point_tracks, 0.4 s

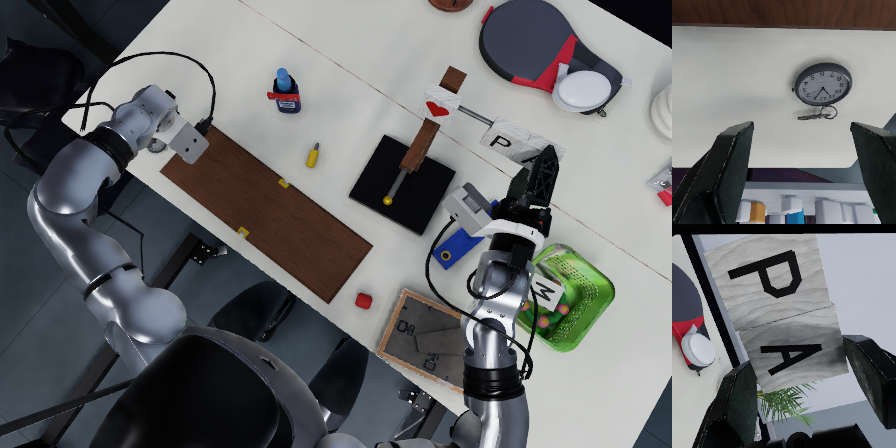R 246 -74 575, 35 -91 22, 1 -23 -97, 56. L -318 -169 839, -33 -1 94, -58 79 -19, 54. Camera 833, 0 -22 -98
0: (510.2, 253.9, 0.549)
1: (524.6, 173.4, 0.612)
2: (551.4, 151.5, 0.538)
10: (155.6, 115.0, 0.726)
11: (144.1, 144.8, 0.832)
12: (171.5, 113.5, 0.847)

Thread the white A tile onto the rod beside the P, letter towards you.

0: (492.8, 244.9, 0.552)
1: (508.6, 164.9, 0.613)
2: (531.8, 142.8, 0.542)
10: (155.4, 115.0, 0.726)
11: (143.8, 145.0, 0.832)
12: (171.6, 113.4, 0.847)
